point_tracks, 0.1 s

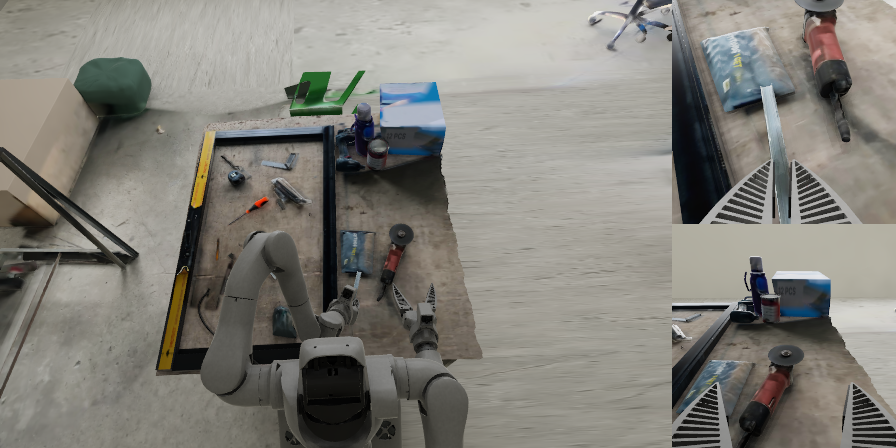R 263 216 1268, 0 -61 79, 100 -1 -2, 119. L 62 285 1386, 26 -5 96, 91 36 -23, 14. Camera 1417, -2 -51 -86
0: (418.8, 315.1, 1.173)
1: (392.5, 287.2, 1.269)
2: (433.1, 286.7, 1.267)
10: (345.0, 308.8, 1.271)
11: (356.8, 301.9, 1.382)
12: (348.4, 298.2, 1.390)

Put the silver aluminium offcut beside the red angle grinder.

10: (349.8, 315.6, 1.287)
11: (361.6, 309.0, 1.398)
12: (354.6, 305.4, 1.406)
